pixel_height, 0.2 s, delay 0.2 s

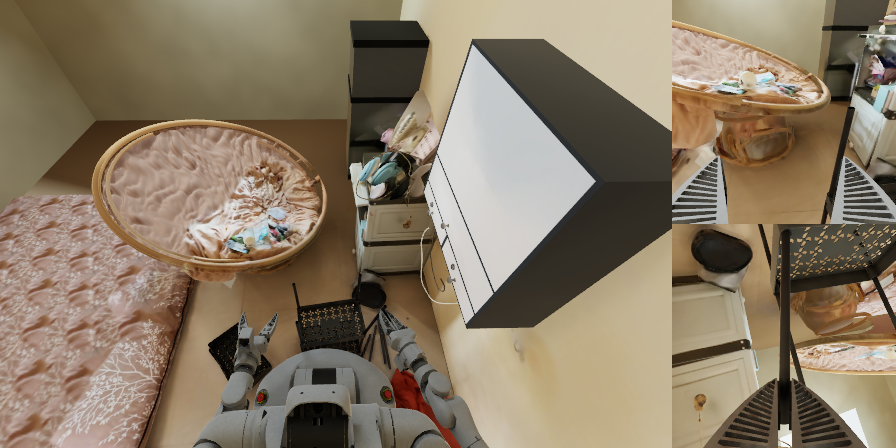R 200 1124 481, -35 32 88, -93 -25 -27, 11. L -288 1101 461, -1 39 92, 100 0 2, 119. Camera 1652, 1 76 65, 100 -1 0

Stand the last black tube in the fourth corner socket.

R379315530503500490489
